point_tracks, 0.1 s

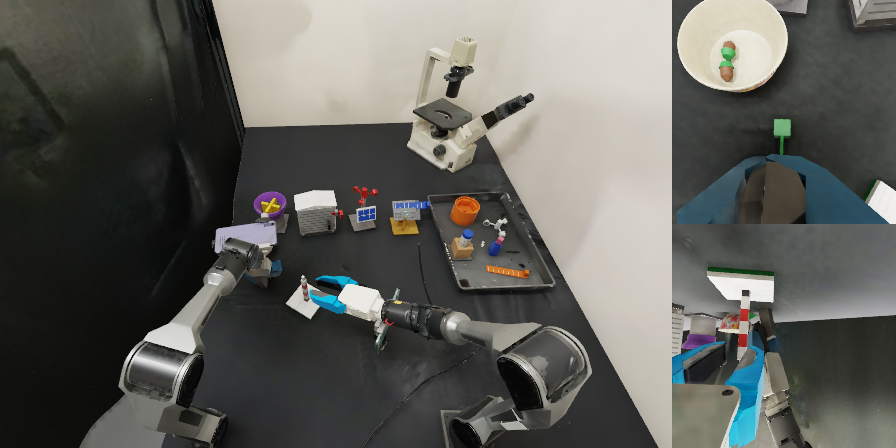R -55 170 836, -79 -10 60, -51 64 -57, 28. L -201 124 947, 0 18 98, 100 -6 1, 41. Camera 858, -1 -66 -75
0: (352.6, 299.1, 0.764)
1: (320.4, 281.2, 0.850)
2: (310.4, 294.9, 0.823)
10: (259.6, 262.7, 0.829)
11: (279.3, 264.6, 0.947)
12: (259.0, 265.8, 0.947)

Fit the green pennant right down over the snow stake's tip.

0: (352.6, 299.1, 0.764)
1: (320.4, 281.0, 0.850)
2: (310.2, 295.1, 0.822)
10: (261.2, 263.9, 0.844)
11: (280.2, 266.1, 0.963)
12: (260.1, 267.2, 0.962)
